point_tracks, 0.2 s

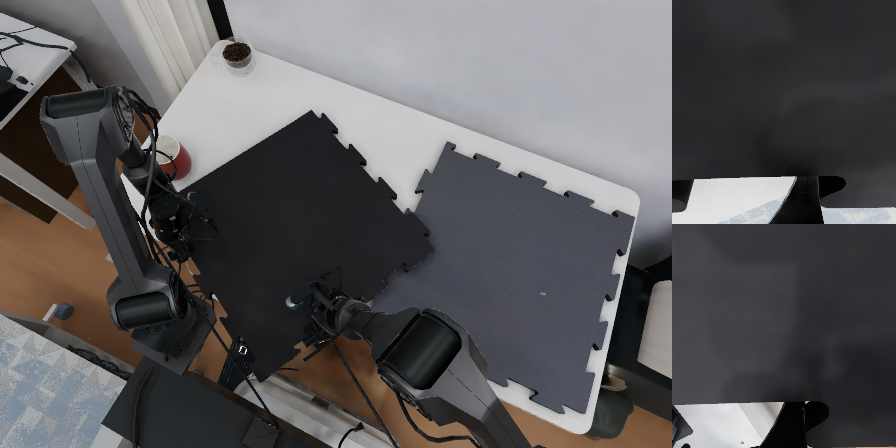R -8 217 924, -3 33 94, 80 -56 22, 65. L -372 54 994, -16 53 83, 59 73 -34, 66. Camera 964, 0 -36 -93
0: (333.8, 318.0, 0.810)
1: (316.3, 336.9, 0.914)
2: (347.8, 312.7, 0.933)
10: (167.2, 219.5, 0.894)
11: (184.4, 261.1, 0.980)
12: (167.2, 233.5, 1.009)

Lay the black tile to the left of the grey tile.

0: (331.9, 315.7, 0.802)
1: (321.3, 328.6, 0.911)
2: (337.8, 316.0, 0.921)
10: (166.4, 218.3, 0.893)
11: (179.5, 253.9, 0.984)
12: (170.5, 239.4, 1.000)
